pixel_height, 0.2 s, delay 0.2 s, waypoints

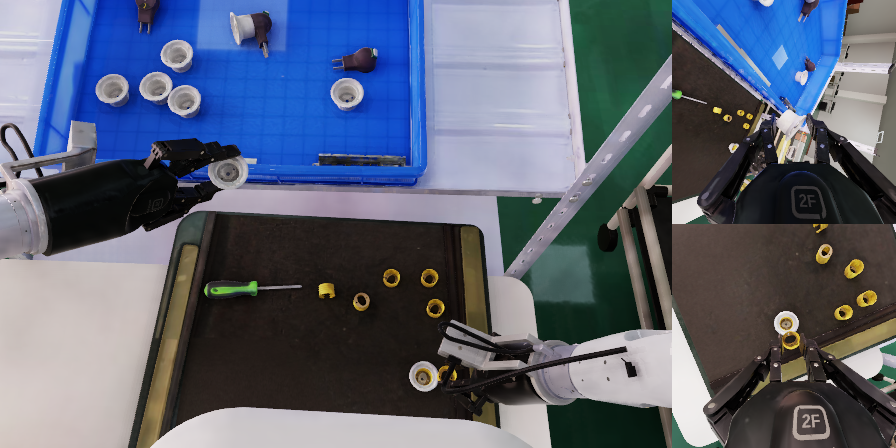R 176 926 183, -37 91 16, 40 0 92, 23. L -136 629 378, 66 52 54, 37 -85 36, 47. Camera 1033, 0 90 43, 100 0 0

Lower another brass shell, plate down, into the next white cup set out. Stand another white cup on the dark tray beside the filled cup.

R449374106500500500488 L225262313439480489485
